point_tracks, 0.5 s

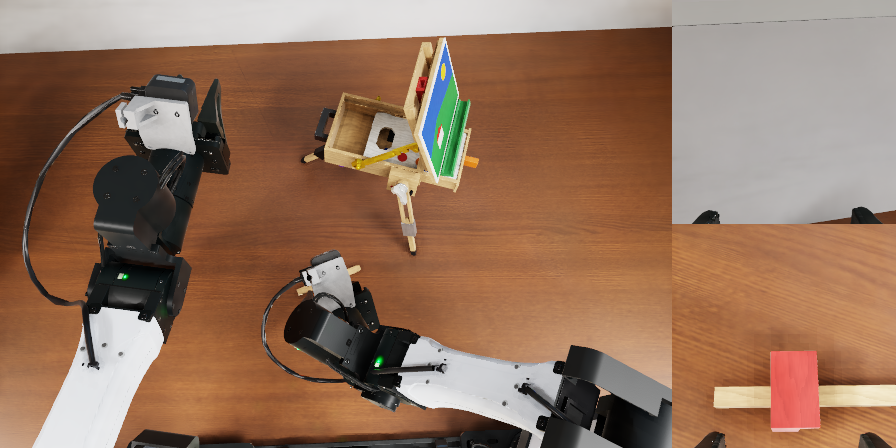R -16 104 846, -27 -36 89, 93 -34 14, 42. L -159 -155 642, 14 -92 37, 99 13 -6, 41. Camera 896, 0 -37 -93
0: (348.5, 335.3, 0.739)
1: (306.5, 300.1, 0.841)
2: (344.6, 285.3, 0.850)
10: (171.7, 182.2, 0.598)
11: (223.4, 92.0, 0.640)
12: (171.7, 86.1, 0.644)

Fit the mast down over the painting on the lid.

0: (344.3, 325.1, 0.768)
1: (304.3, 293.6, 0.872)
2: (341.0, 278.9, 0.880)
10: (171.8, 182.2, 0.598)
11: (223.8, 92.1, 0.641)
12: (171.6, 86.2, 0.644)
